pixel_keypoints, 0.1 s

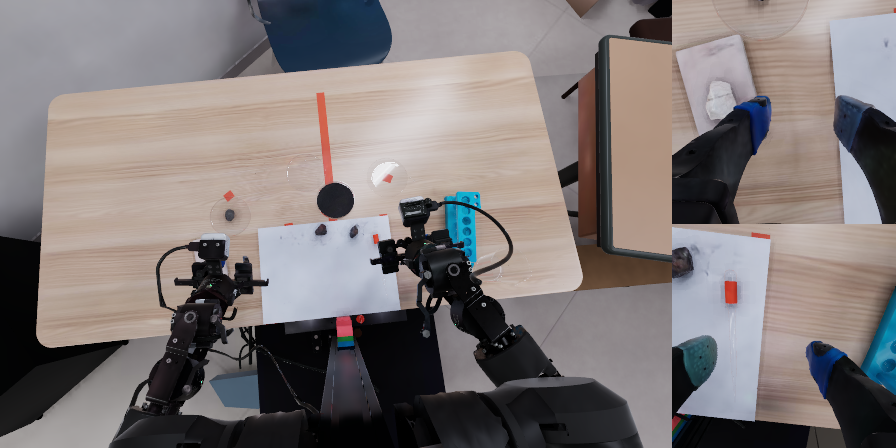R 137 41 664, -8 -13 99, 98 -18 6, 61. L -206 75 675, -1 -38 93, 100 1 1, 40. Camera 752, 0 -19 -98

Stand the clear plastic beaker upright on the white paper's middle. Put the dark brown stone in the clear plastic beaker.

R631603464572564457627545463 L415597492448550493416546495
